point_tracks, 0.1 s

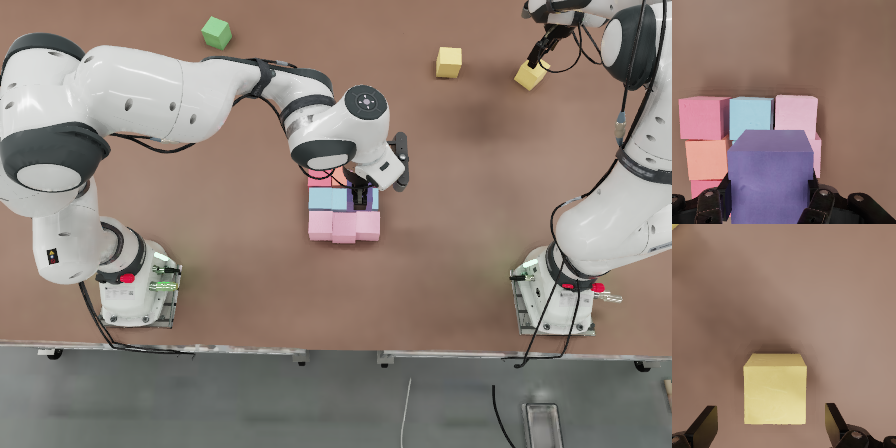R 583 -473 1310, 1 36 93, 70 -67 25, 85. L 51 -72 1070, 1 35 94, -1 94 -35, 54. Camera 1156, -1 -35 -94
0: (559.6, 25.7, 1.198)
1: (530.0, 68.6, 1.297)
2: (552.0, 47.2, 1.323)
10: (360.0, 169.0, 0.957)
11: (357.9, 207.6, 1.057)
12: (357.6, 178.6, 1.083)

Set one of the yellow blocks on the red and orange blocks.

0: (557.5, 30.6, 1.216)
1: (527.8, 72.4, 1.315)
2: (549.9, 51.5, 1.341)
10: (359.5, 173.0, 0.977)
11: (357.5, 207.8, 1.079)
12: (357.4, 184.8, 1.100)
